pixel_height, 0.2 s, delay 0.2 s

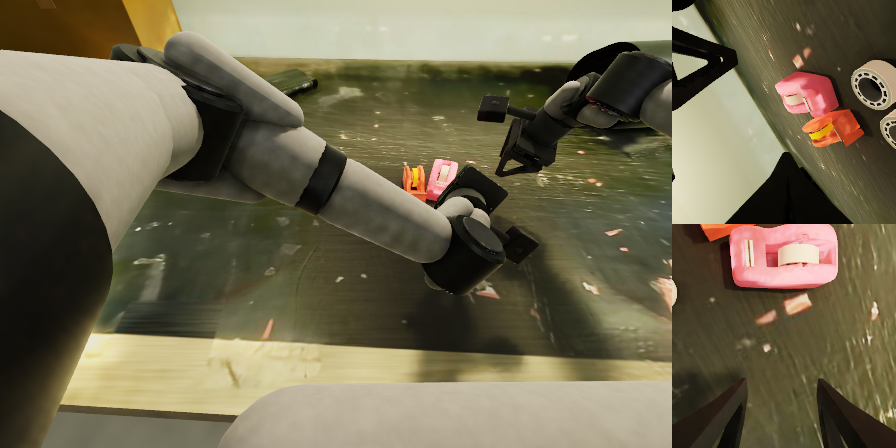R 315 371 521, -21 91 35, 40 -24 89, 44. L 207 361 420, 31 45 84, -53 81 -23, 0. Base. Camera 480, -1 72 70, 100 1 0

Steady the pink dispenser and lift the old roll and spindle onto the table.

R504163110500500500501 L462194119 B518506502
